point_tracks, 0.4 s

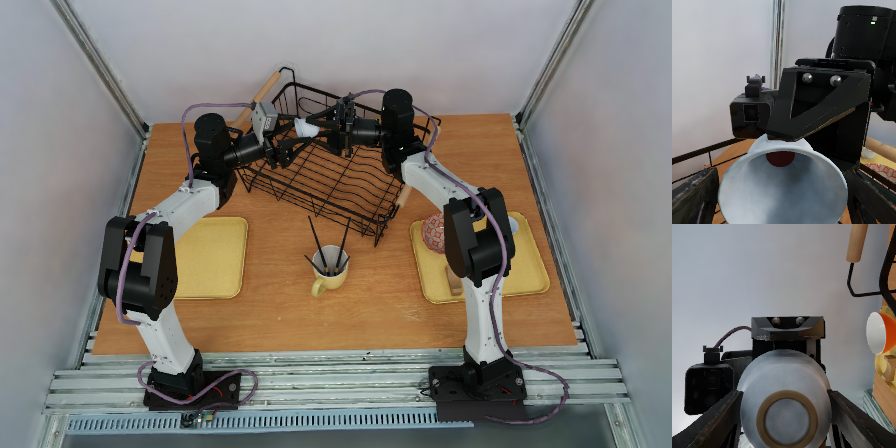R -52 -203 873, -100 -8 5, 0 56 83, 44. L -75 -198 870, 91 -37 18, 41 76 -50, 67. Camera 951, -2 -49 -87
0: (368.1, 132.3, 0.867)
1: (311.0, 116.9, 0.847)
2: (312.4, 139.5, 0.900)
10: (246.6, 149.7, 0.849)
11: (308.0, 144.2, 0.848)
12: (293.2, 117.6, 0.892)

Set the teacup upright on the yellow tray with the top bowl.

0: (368.2, 132.2, 0.867)
1: (311.2, 118.6, 0.851)
2: (312.4, 137.8, 0.896)
10: (246.8, 149.9, 0.849)
11: (306.2, 140.6, 0.854)
12: (295.3, 121.2, 0.886)
